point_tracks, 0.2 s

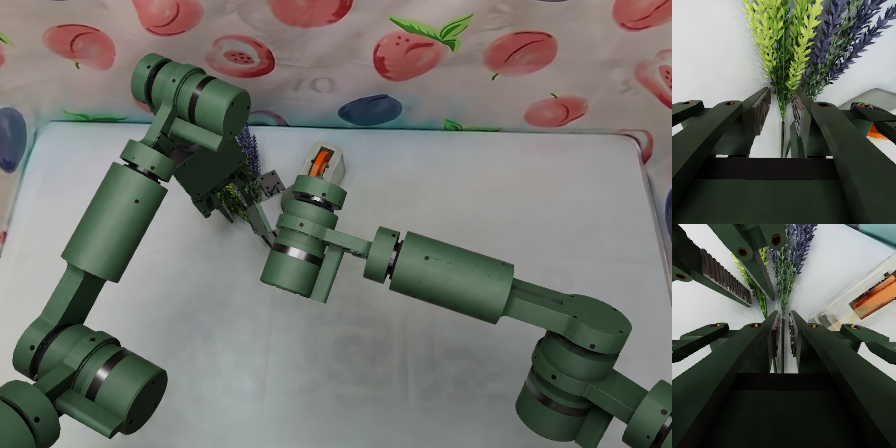R -104 -14 1008, -25 5 97, 87 -42 25, 11. L -157 -27 1019, 11 37 92, 76 -63 16, 26. Camera 921, 0 -46 -89
0: (282.2, 209.2, 0.892)
1: (259.7, 219.3, 1.004)
2: (277.7, 211.0, 1.011)
10: (213.5, 172.5, 0.909)
11: (246.9, 197.5, 1.023)
12: (223.8, 216.0, 1.016)

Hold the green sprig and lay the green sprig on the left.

0: (282.4, 209.3, 0.894)
1: (259.4, 219.6, 1.006)
2: (278.4, 210.8, 1.014)
10: (213.5, 173.0, 0.910)
11: (247.0, 198.0, 1.025)
12: (223.8, 216.5, 1.017)
